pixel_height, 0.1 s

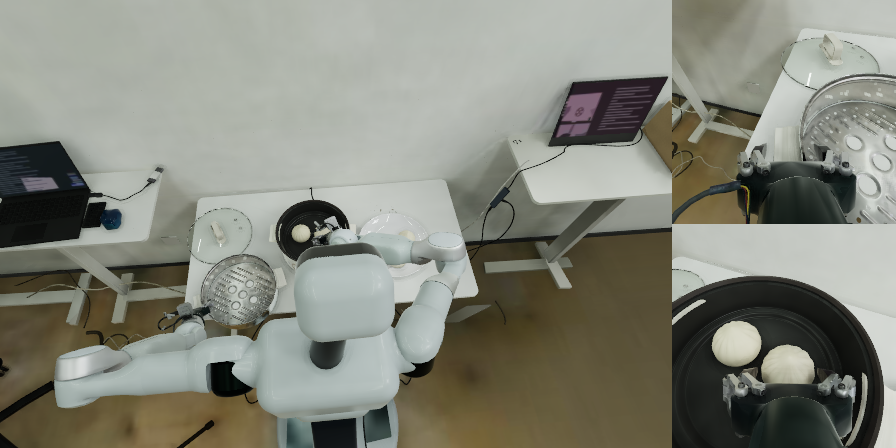R -72 1365 778, -29 77 58, 89 0 45, 90. L -556 1413 497, -23 72 66, 94 0 33, 72. Camera 1461, -1 86 52, 100 2 0

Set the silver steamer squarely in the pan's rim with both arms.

R323233106500500500500 L200303048500500500501
